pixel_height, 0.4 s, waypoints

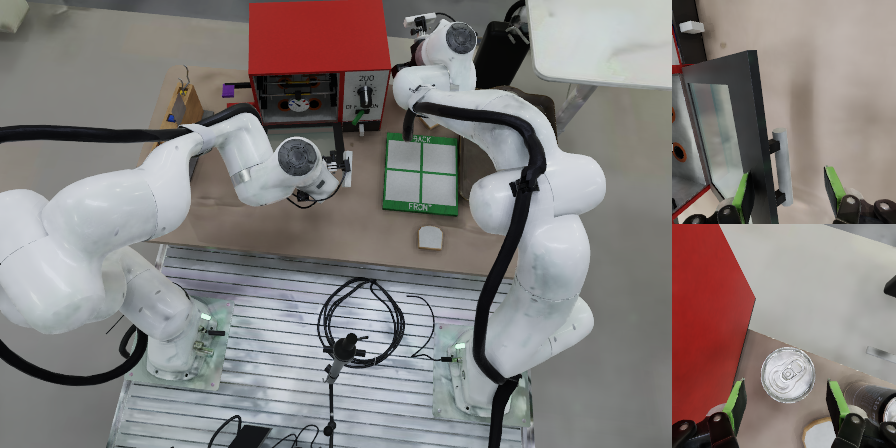R 232 1045 915, -14 87 48, 96 0 28, 74. L -66 1038 576, -3 91 40, 7 41 -91, 64. Camera 1170, 2 92 39, 100 -2 0

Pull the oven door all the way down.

R414070151499500500501 L303189082496500500499
